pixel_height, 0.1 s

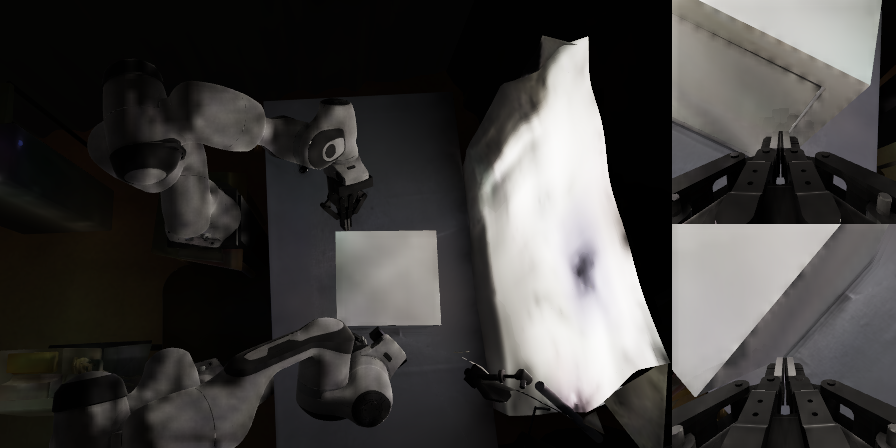R 55 1265 2, -1 94 35, 66 26 -70, 1. L 20 1313 307, 8 72 -69, -90 -26 -36, 1. Camera 1499, 0 97 23, 100 0 0

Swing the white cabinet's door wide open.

R360344230500501501499 L347225187500492495499
